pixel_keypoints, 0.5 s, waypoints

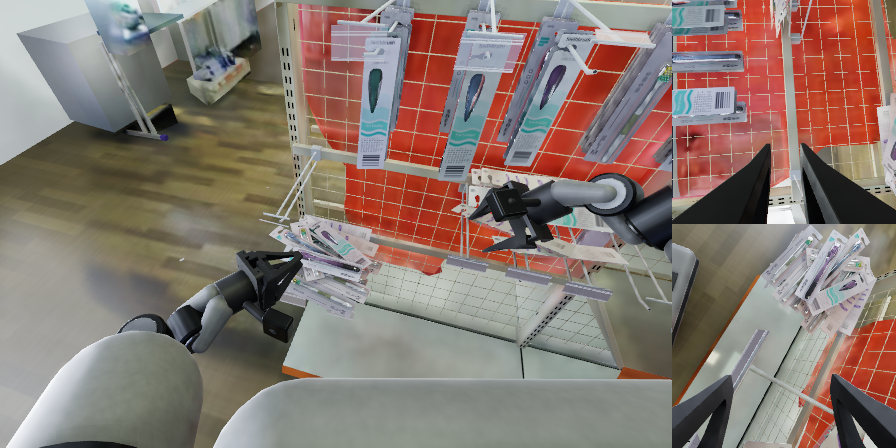R 261 15 592, -57 42 70, -22 -90 36, 61. L -70 64 573, 77 -38 51, -8 73 68, 19. Base. Camera 1305, 0 -69 -72

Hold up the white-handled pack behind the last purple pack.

R714465500655546498636480502 L396606500460567503460542497 B517496472
